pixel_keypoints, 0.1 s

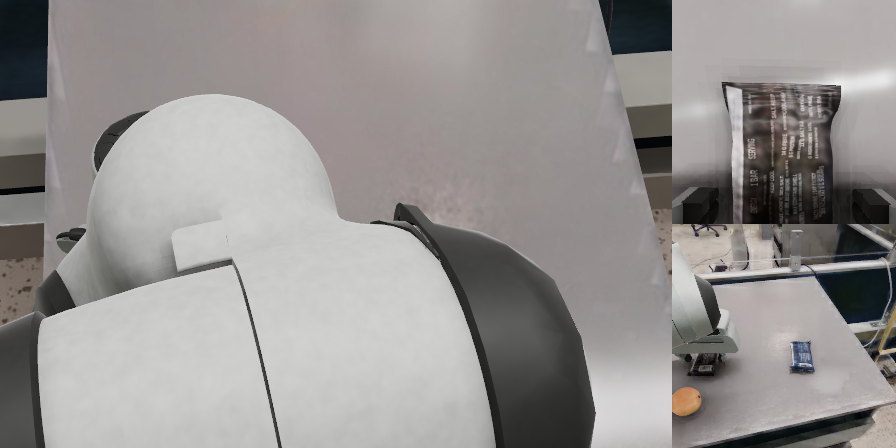R -132 65 945, 0 41 91, 100 7 -3, 76. Camera 908, 0 -41 -91

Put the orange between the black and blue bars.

R342526498308596498413607498
